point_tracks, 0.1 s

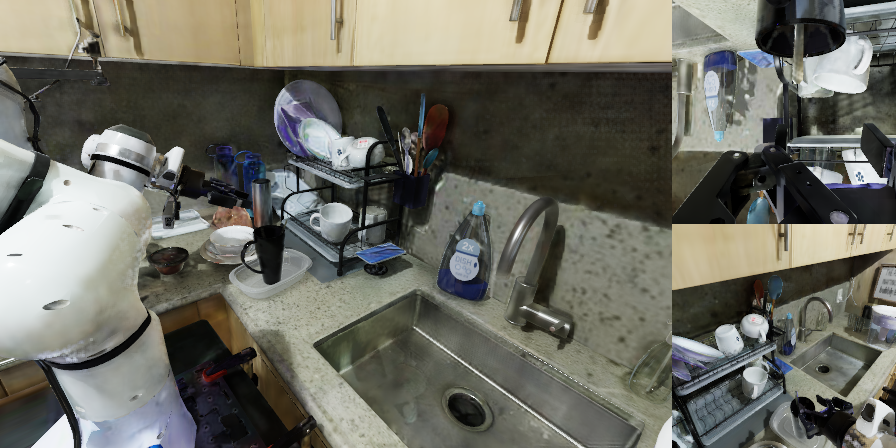R -234 -61 846, 84 27 47, -34 -40 85, 54. Camera 705, 3 -91 -41
0: (198.5, 185.6, 0.790)
1: (247.9, 205.6, 0.815)
2: (244.9, 195.9, 0.878)

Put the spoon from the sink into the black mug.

0: (198.5, 184.4, 0.786)
1: (248.1, 207.8, 0.794)
2: (244.9, 194.3, 0.884)
